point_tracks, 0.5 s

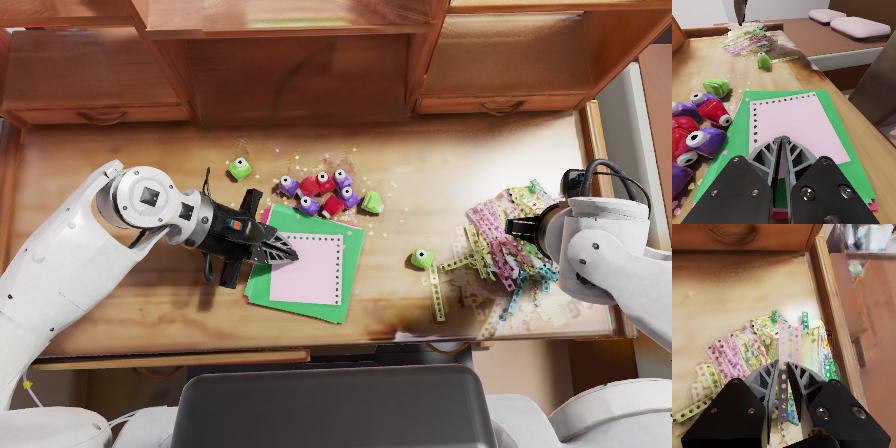R 315 9 792, 17 -9 98, 98 11 -16, 10. L -74 48 827, 73 33 59, -25 94 -22, 0. Camera 832, 0 -23 -97
0: (569.2, 239.5, 0.674)
1: (537.6, 229.0, 0.794)
2: (558.4, 231.2, 0.789)
10: (222.2, 229.8, 0.756)
11: (286.9, 261.2, 0.825)
12: (290.3, 248.9, 0.829)

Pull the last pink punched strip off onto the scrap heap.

0: (564.6, 241.7, 0.689)
1: (537.2, 231.4, 0.808)
2: (550.9, 232.8, 0.805)
10: (221.6, 230.7, 0.758)
11: (285.8, 262.0, 0.827)
12: (289.2, 249.8, 0.832)
